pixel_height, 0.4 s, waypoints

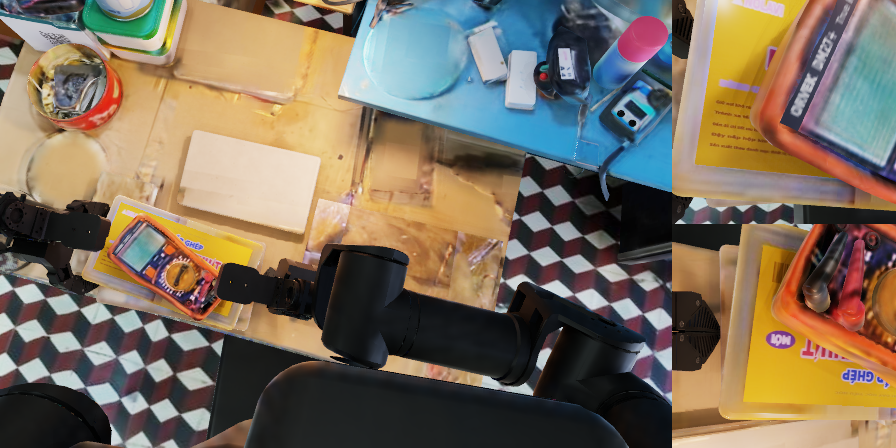R -117 877 54, -40 91 10, 21 -1 98, 0. L -392 864 110, 14 99 -3, -19 0 -98, 91. Camera 921, 0 98 18, 100 0 0

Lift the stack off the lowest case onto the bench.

R253286048501499507500 L115256055500502497499
